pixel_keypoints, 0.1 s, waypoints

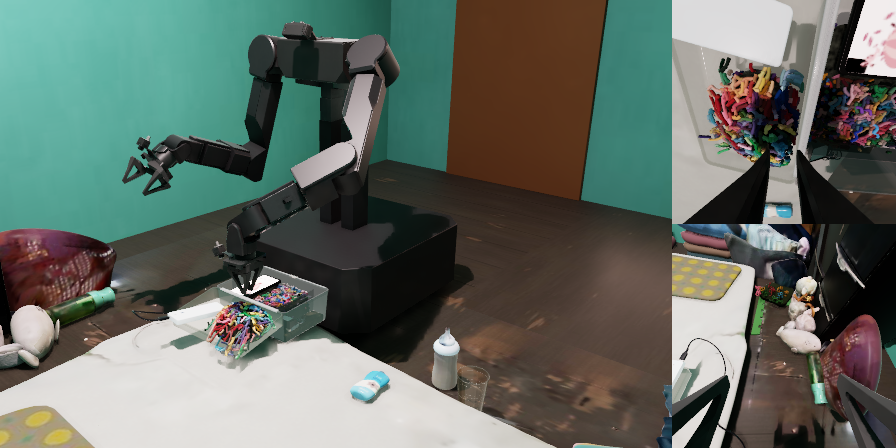R -575 -111 1837, -62 70 -36, -75 -37 55, 99. L -237 170 1694, 2 95 31, 55 -27 79, 24. Base. Camera 892, 0 -94 -34

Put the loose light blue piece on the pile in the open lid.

R331401500314453500290432500 L415529507422588506413596510 B500500500
